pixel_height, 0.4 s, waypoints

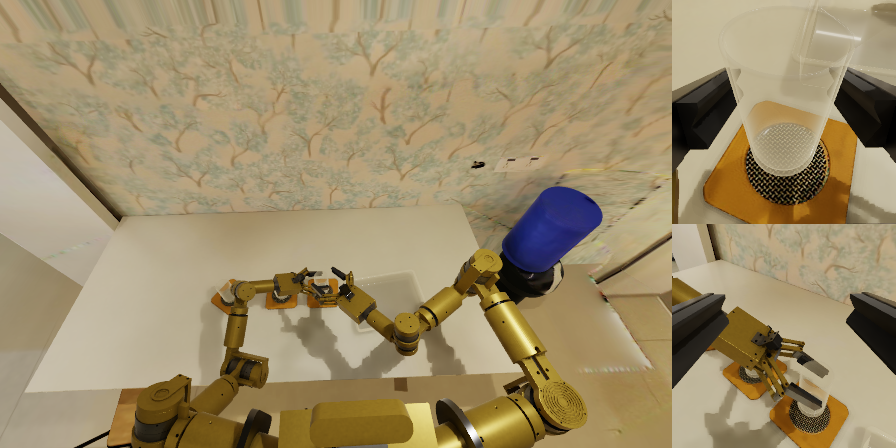R -67 929 501, -65 29 70, 74 0 68, 81. L -78 1167 612, 81 48 34, 39 -1 -92, 63. Camera 1281, -2 78 62, 100 2 0

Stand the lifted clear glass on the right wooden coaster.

R322278351500500499501 L324283094500500500490
